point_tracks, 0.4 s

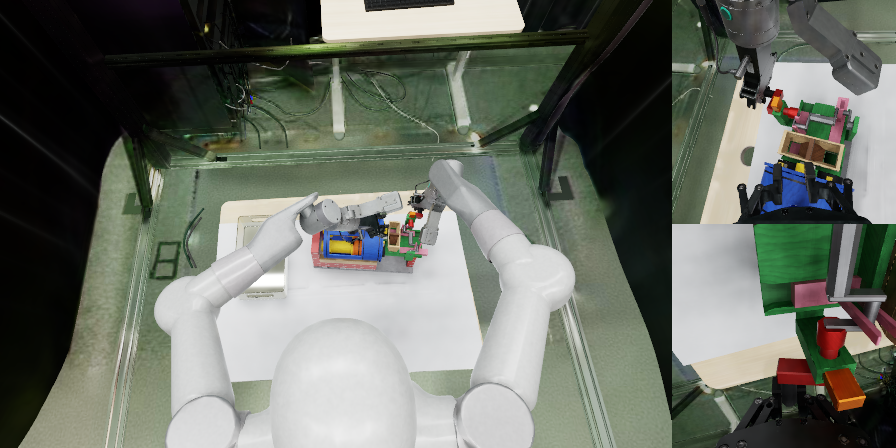R 256 -51 1238, -9 23 97, -99 -13 -7, 13. L 127 -7 1105, 65 3 76, 25 93 -25, 21. Camera 1229, -2 -43 -90
0: (432.1, 195.9, 1.122)
1: (424.5, 208.1, 1.239)
2: (414.2, 206.7, 1.237)
10: (355.4, 220.1, 1.014)
11: (384.6, 228.7, 1.100)
12: (380.3, 214.6, 1.110)

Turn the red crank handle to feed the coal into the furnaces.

0: (426.3, 198.3, 1.138)
1: (419.1, 210.2, 1.255)
2: (409.5, 208.9, 1.253)
10: (355.5, 220.2, 1.014)
11: (384.6, 228.6, 1.100)
12: (380.3, 214.7, 1.110)
